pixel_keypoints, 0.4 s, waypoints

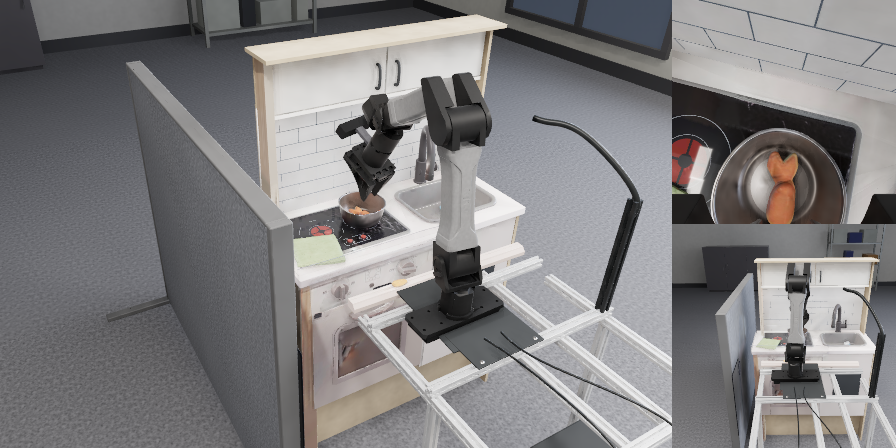R 82 -72 1469, -35 52 78, 72 -38 58, 35. Camera 801, 1 -85 -53

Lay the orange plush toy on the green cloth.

R548414512520465511538452513
